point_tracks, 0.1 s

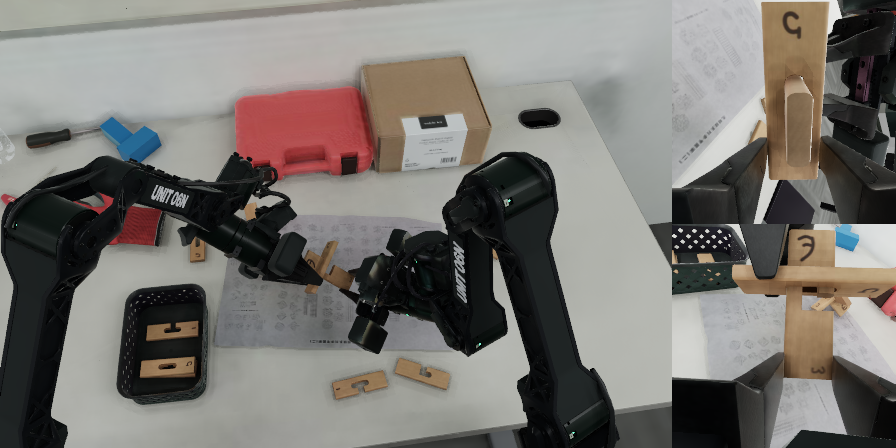R 24 95 905, -74 -11 66, 40 -86 31, 28. L -41 89 882, 80 50 33, 44 -11 -89, 28. Camera 949, 0 -56 -83
0: (412.8, 297.7, 0.825)
1: (344.7, 296.8, 0.897)
2: (356.6, 269.8, 0.912)
10: (244.2, 243.2, 0.842)
11: (316.2, 280.3, 0.860)
12: (304.0, 281.0, 0.903)

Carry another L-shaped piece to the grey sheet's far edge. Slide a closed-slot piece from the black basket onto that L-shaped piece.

0: (412.8, 297.7, 0.825)
1: (348.2, 288.8, 0.902)
2: (353.1, 277.6, 0.908)
10: (249.7, 246.8, 0.846)
11: (317.5, 283.9, 0.877)
12: (312.4, 284.1, 0.894)
